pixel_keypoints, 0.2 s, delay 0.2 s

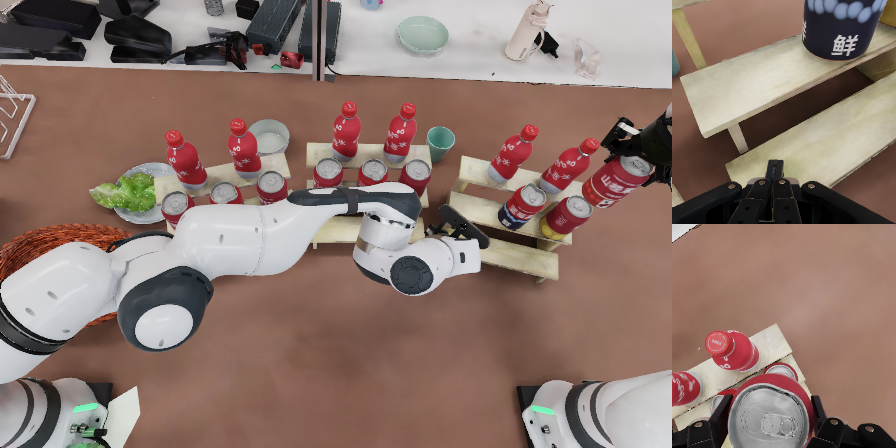R 515 -97 694, 19 20 96, 75 61 -28, 66. L 290 41 963, 47 -13 87, 70 66 -28, 0. Camera 938, 5 -44 -90

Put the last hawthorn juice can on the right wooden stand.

R756363502713396494737417512 L605541509620531508614523508
